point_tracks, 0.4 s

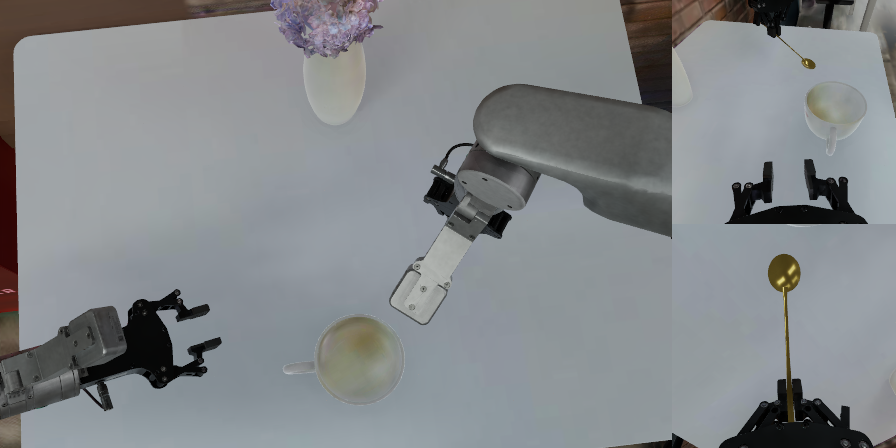R 134 -5 918, -3 23 97, -88 -48 8, 5. L -144 111 881, 84 -21 51, 37 90 -23, 30. Camera 1010, 0 -25 -97
0: (480.0, 190.8, 0.802)
1: (468.5, 225.3, 0.917)
2: (448.1, 214.4, 0.920)
10: (87.2, 362.9, 0.819)
11: (207.4, 351.8, 0.875)
12: (191.9, 307.8, 0.886)

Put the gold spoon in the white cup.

0: (386.3, 249.7, 0.767)
1: (392.2, 252.3, 0.886)
2: (373.6, 248.9, 0.887)
10: (87.2, 362.8, 0.819)
11: (207.5, 351.8, 0.875)
12: (192.0, 307.8, 0.886)
